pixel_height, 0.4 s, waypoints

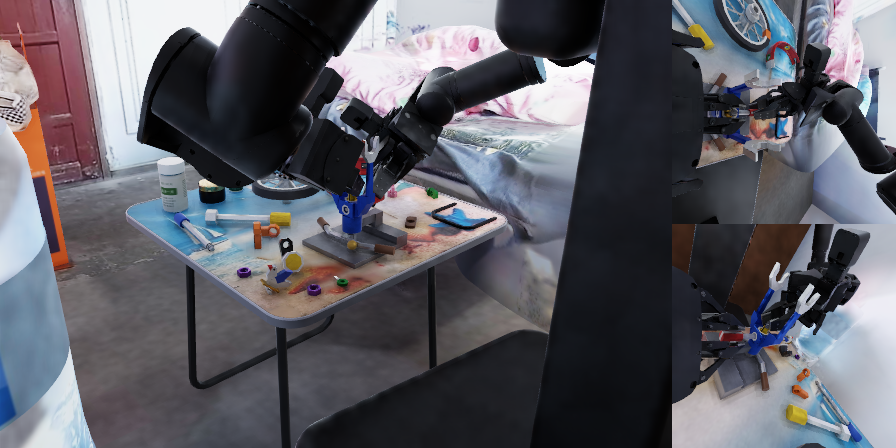R 68 381 998, -37 36 -86, -48 72 51, 16. L 26 345 948, 58 58 58, 71 0 -71, 16. Camera 461, 0 40 92, 100 0 0

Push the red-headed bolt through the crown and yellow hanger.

R369196080500500500484 L351185117500500500501
